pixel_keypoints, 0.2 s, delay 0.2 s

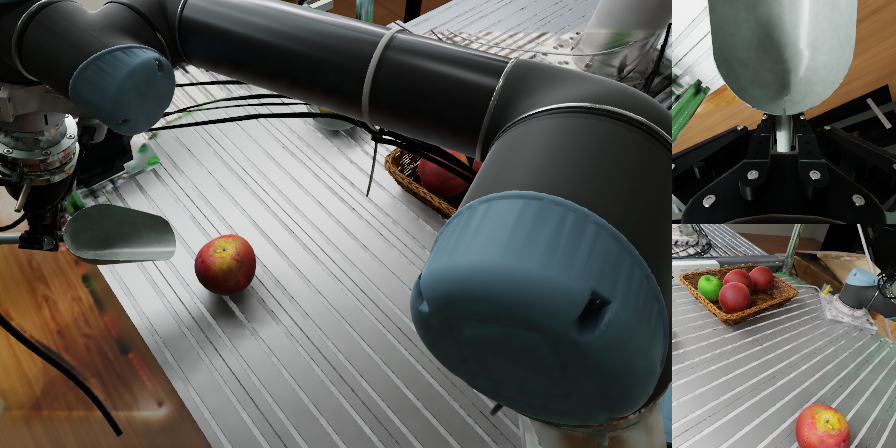R -394 19 683, -32 59 74, 10 80 -60, 17. Camera 712, 1 -60 -80

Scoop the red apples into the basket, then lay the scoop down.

R221466550231535536227552552
